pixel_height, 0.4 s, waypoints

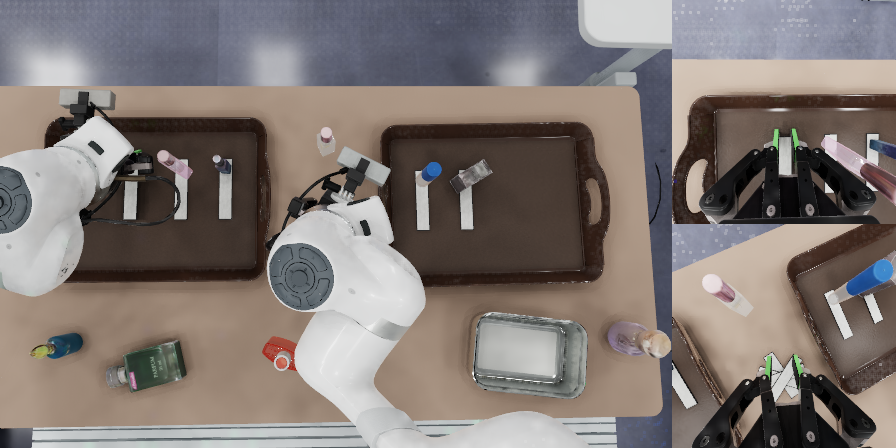R 26 804 102, 16 92 35, 91 1 -42, 38. L -337 829 199, 0 93 38, 100 0 0, 23. Camera 854, 3 99 10, 100 -3 0

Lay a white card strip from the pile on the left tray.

R348216061507533495501 L131158018500500500481
